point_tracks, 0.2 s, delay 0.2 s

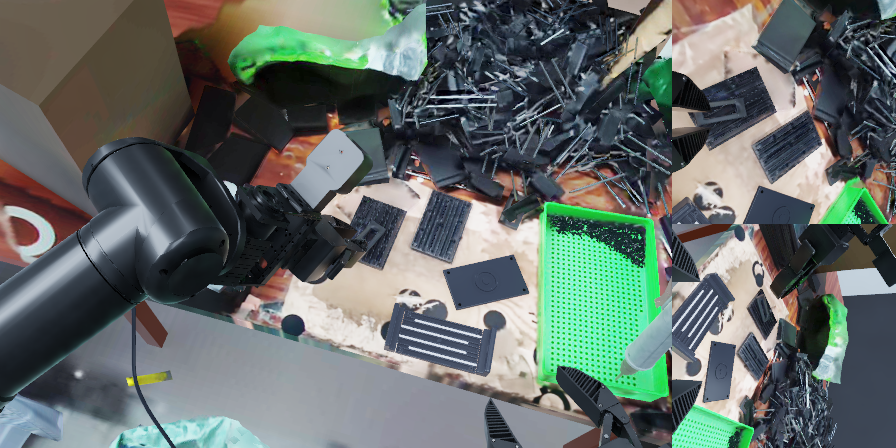R 191 167 647, -37 -56 74, 91 -36 18, 77. L 18 23 792, 45 6 89, 63 69 -37, 13. Camera 770, 0 -48 -88
0: (602.5, 490.3, 0.558)
1: (481.0, 407.4, 0.638)
2: (563.1, 368.5, 0.656)
10: (302.1, 238.4, 0.685)
11: (358.6, 251.5, 0.786)
12: (341.8, 233.1, 0.798)

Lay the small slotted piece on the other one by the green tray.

0: (602.3, 490.4, 0.558)
1: (480.7, 407.6, 0.638)
2: (562.7, 368.5, 0.656)
10: (325.3, 240.1, 0.710)
11: (377.6, 254.7, 0.813)
12: (341.7, 228.1, 0.831)
